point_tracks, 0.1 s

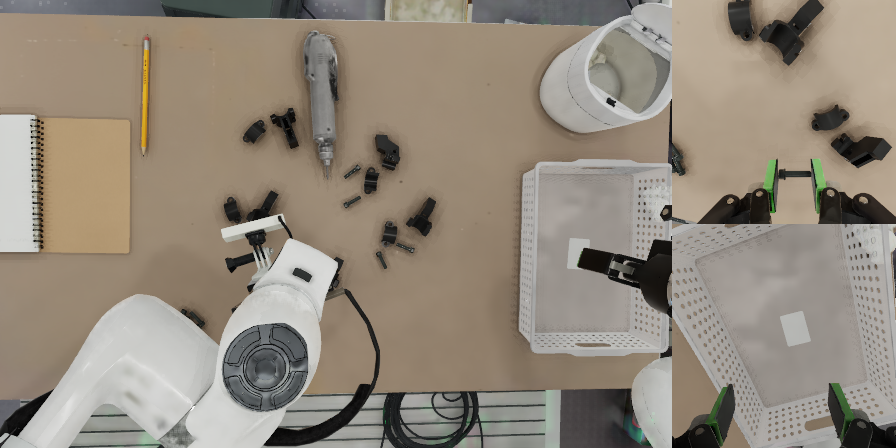R 385 63 702, -6 -5 100, 95 30 7, 83. L -74 98 739, -5 -5 100, 94 -33 3, 29. Camera 803, 6 5 -100
0: (672.2, 282.5, 0.583)
1: (576.2, 257.9, 0.699)
2: (642.9, 279.1, 0.706)
10: (281.8, 307.4, 0.619)
11: (302.1, 284.5, 0.740)
12: (270.5, 295.5, 0.738)

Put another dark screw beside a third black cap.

0: (672.1, 282.3, 0.583)
1: (576.1, 257.7, 0.699)
2: (643.0, 279.1, 0.706)
10: (289.7, 302.6, 0.629)
11: (299.1, 284.4, 0.749)
12: (286.3, 288.3, 0.749)
